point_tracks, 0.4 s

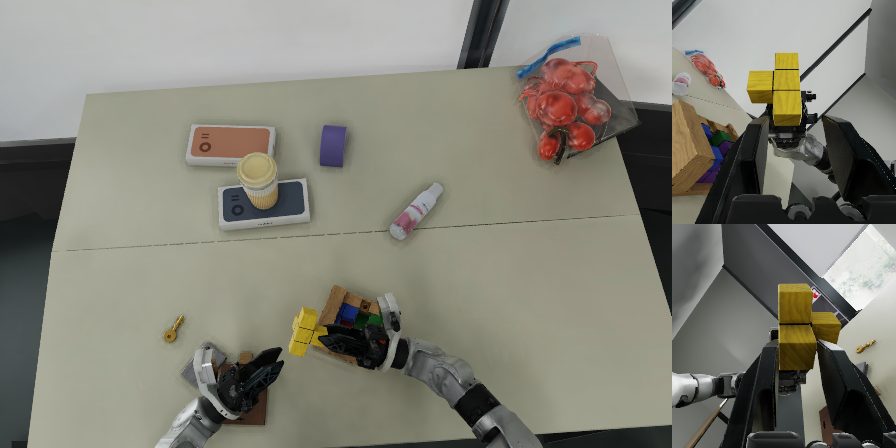R -18 172 900, -93 -29 -21, -12 -31 94, 24. L -94 206 892, 76 -64 -10, 14 31 -94, 36. Camera 1058, -2 -43 -90
0: (395.4, 353.6, 0.925)
1: (326.1, 342.0, 0.879)
2: (323.3, 328.4, 0.920)
10: (217.0, 405.4, 0.905)
11: (275.6, 367.9, 0.866)
12: (274.3, 348.7, 0.919)

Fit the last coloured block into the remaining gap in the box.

0: (394.7, 353.4, 0.919)
1: (325.5, 338.0, 0.878)
2: (323.3, 329.0, 0.905)
10: (216.9, 405.1, 0.905)
11: (275.4, 367.5, 0.866)
12: (274.1, 348.3, 0.919)
